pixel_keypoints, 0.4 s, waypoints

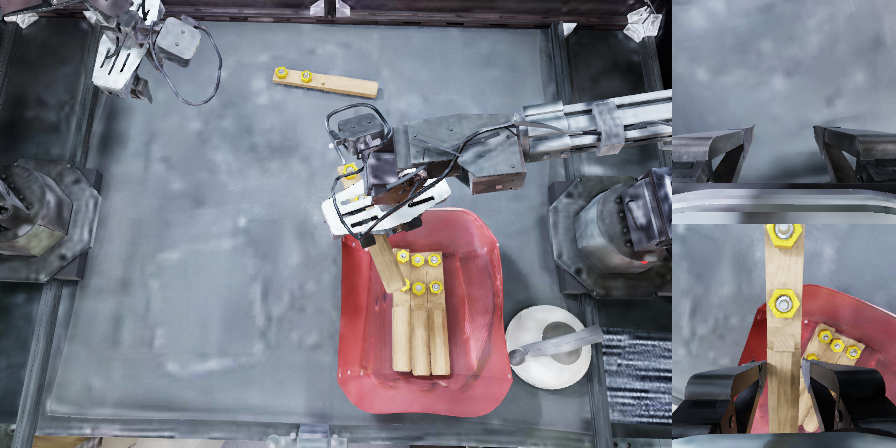R 53 12 693, -8 35 93, 93 -31 20, 26. L -283 -218 800, 9 33 94, -25 92 -30, 48. Camera 831, 0 -30 -95

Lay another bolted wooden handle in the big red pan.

R579608506547629512561631502 L282212500311318500327263500
